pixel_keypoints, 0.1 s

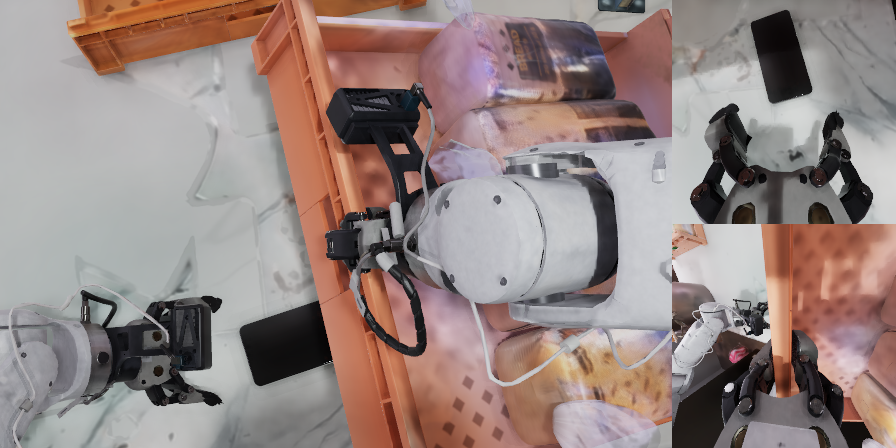R 6 16 676, -49 2 87, 87 -9 49, 18. L -148 154 907, 74 5 67, 8 98 -16, 104. Camera 970, 0 -24 -97

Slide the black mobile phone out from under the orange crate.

R583526500496527506516524494 L325689501414756504410609504
